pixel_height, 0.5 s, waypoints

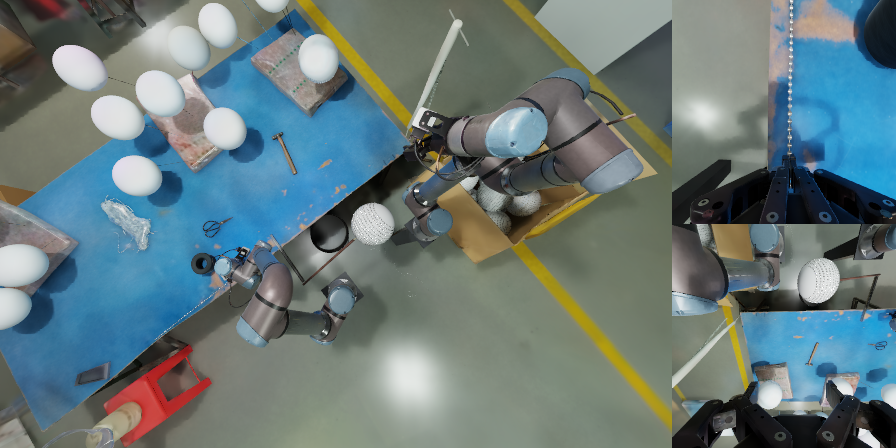R 198 675 317, -28 88 39, -81 1 -59, 87. L -541 1454 -40, 0 100 0, -63 0 78, 3. Camera 1486, -4 99 13, 100 4 0

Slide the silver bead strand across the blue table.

L249256032500501500497
